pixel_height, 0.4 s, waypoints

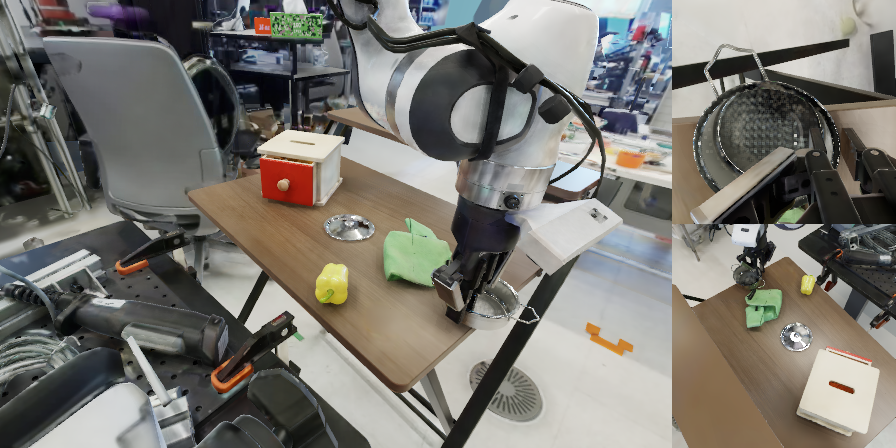R 180 330 350, 0 100 0, -80 0 -60, 20. Camera 355, 2 51 86, 100 -4 0

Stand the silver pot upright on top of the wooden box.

R459309025500500500480
